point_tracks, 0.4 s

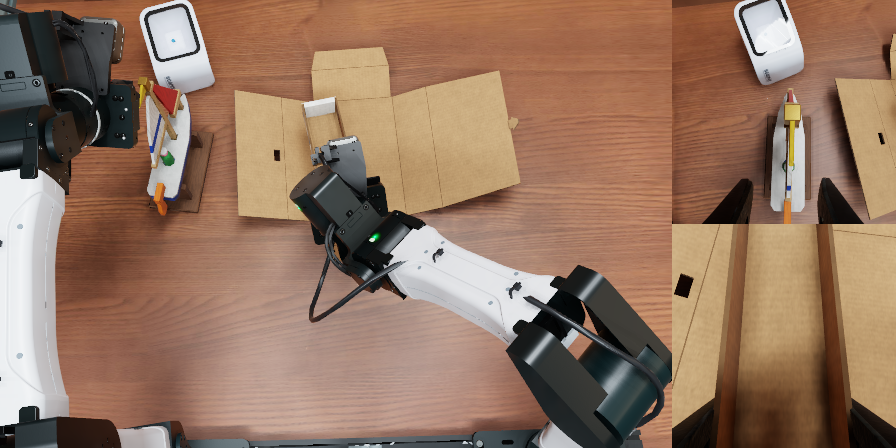R 5 -45 888, -13 -38 92, 98 -20 6, 53. L -249 -140 717, 6 -34 94, 100 9 -3, 30. Camera 901, 0 -32 -95
0: (352.8, 224.7, 0.778)
1: (314.6, 197.7, 0.886)
2: (364.9, 187.6, 0.890)
10: (71.2, 121.4, 0.604)
11: (140.4, 103.6, 0.716)
12: (97.8, 100.0, 0.718)

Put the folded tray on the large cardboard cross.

0: (347.8, 209.2, 0.806)
1: (318.1, 177.8, 0.914)
2: (365.7, 173.6, 0.915)
10: (73.8, 111.8, 0.604)
11: (144.6, 94.4, 0.715)
12: (101.1, 90.3, 0.717)
